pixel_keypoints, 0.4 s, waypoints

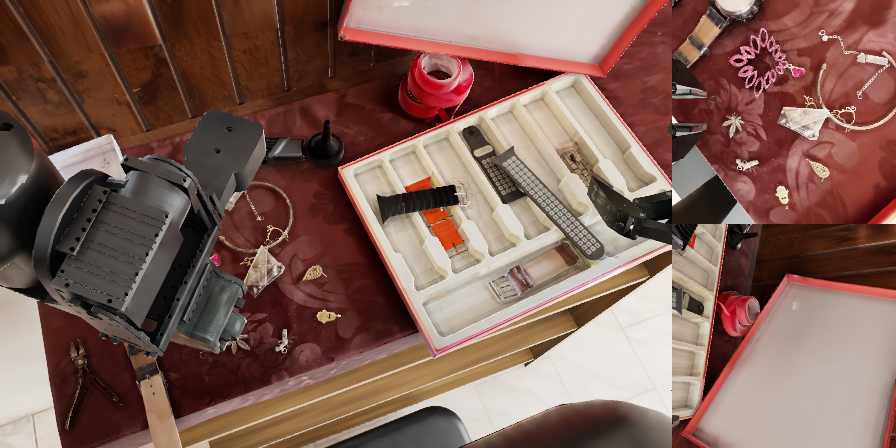R 271 -77 592, -59 -58 56, 80 -54 27, 107. L -117 95 554, 0 41 91, 94 31 -14, 20. Camera 621, 0 -41 -91

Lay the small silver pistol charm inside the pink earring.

L421596564453667551421642552
